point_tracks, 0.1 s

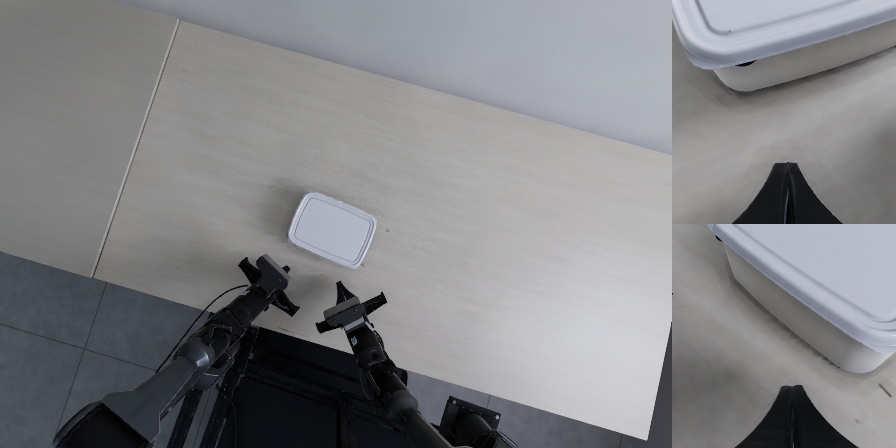R 12 151 827, -32 -66 68, 91 -41 3, 0. L -120 112 834, 40 -37 84, 73 68 -5, 0. Camera 880, 0 -8 -100
0: (359.8, 333.2, 0.745)
1: (337.2, 290.2, 0.826)
2: (345.0, 286.7, 0.827)
10: (255.1, 299.8, 0.734)
11: (288.3, 274.6, 0.834)
12: (282.2, 268.8, 0.835)

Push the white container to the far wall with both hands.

0: (355.2, 331.6, 0.749)
1: (332.8, 289.4, 0.831)
2: (340.5, 285.7, 0.831)
10: (258.1, 298.0, 0.735)
11: (291.6, 273.1, 0.834)
12: (285.5, 267.2, 0.835)
